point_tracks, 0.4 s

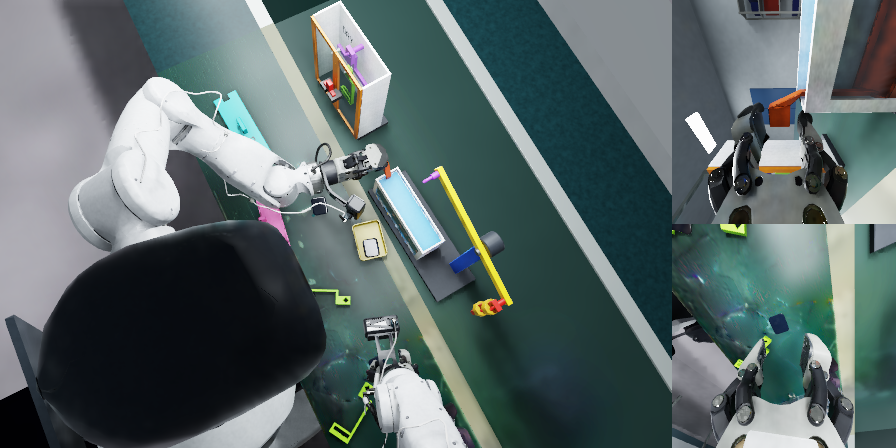R 113 298 1066, -3 -2 100, 99 -13 3, 50. L 107 -151 1164, 97 -25 6, 1 24 97, 43. Camera 1213, 0 -23 -97
0: (397.1, 382.0, 0.946)
1: (372.4, 365.3, 1.065)
2: (404.5, 360.8, 1.067)
10: (332.2, 172.4, 1.157)
11: (380.6, 164.6, 1.195)
12: (382.8, 154.7, 1.133)

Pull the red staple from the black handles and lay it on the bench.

0: (397.0, 382.0, 0.946)
1: (372.5, 365.3, 1.065)
2: (404.3, 360.8, 1.067)
10: (309.3, 173.6, 1.154)
11: (358.7, 165.0, 1.187)
12: (358.7, 153.9, 1.135)
